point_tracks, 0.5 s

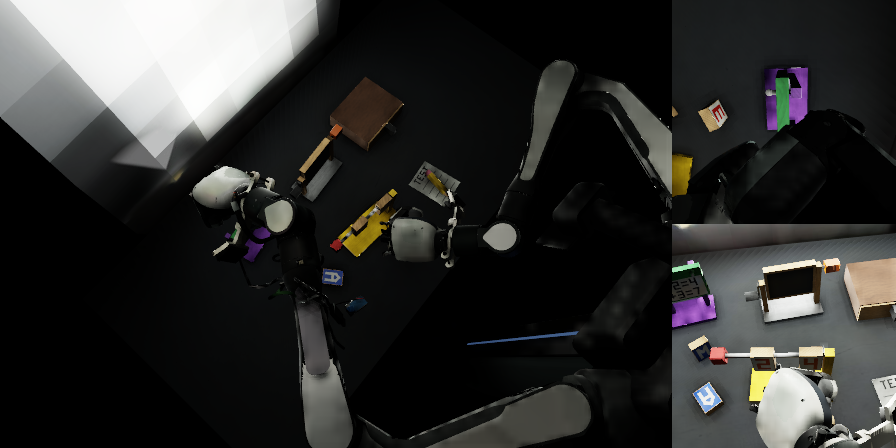R 164 13 990, 1 28 96, -100 -1 1, 39, tips -48 -104 67, -48 -39 72, -30 -74 2, -42 -74 -12, -52 -71 -29. L -190 -17 877, 0 28 96, -84 -51 15, 31, tips 11 -98 78, 11 -41 79, 18 -73 14, 36 -72 6, 55 -70 -2. Camera 1011, 0 -29 -96
0: (419.7, 213.5, 0.875)
1: (423.6, 229.9, 0.990)
2: (396.9, 229.5, 0.991)
3: (-0.048, -0.104, 0.067)
4: (-0.048, -0.039, 0.072)
5: (-0.030, -0.074, 0.002)
6: (-0.042, -0.074, -0.012)
7: (-0.052, -0.071, -0.029)
10: (224.5, 194.4, 0.762)
11: (228.7, 209.0, 0.881)
12: (249.8, 222.2, 0.873)
13: (0.011, -0.098, 0.078)
14: (0.011, -0.041, 0.079)
15: (0.018, -0.073, 0.014)
16: (0.036, -0.072, 0.006)
17: (0.055, -0.070, -0.002)

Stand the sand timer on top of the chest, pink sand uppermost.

0: (423.2, 239.3, 0.857)
1: (413.6, 237.4, 0.977)
2: (404.8, 239.3, 0.976)
10: (224.6, 194.4, 0.762)
11: (227.3, 208.1, 0.882)
12: (251.4, 223.2, 0.873)
13: (0.011, -0.097, 0.078)
